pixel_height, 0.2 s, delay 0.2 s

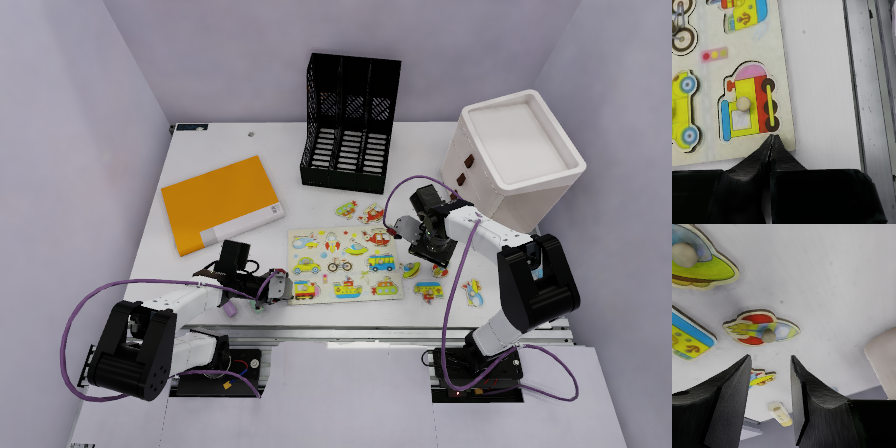R 262 913 424, 7 99 14, 46 -15 87, 31. L -133 932 331, 85 52 4, -4 14 -99, 0. Camera 957, -2 86 51, 100 2 0

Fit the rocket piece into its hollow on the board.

R440263020500500500499 L288299015497497507500
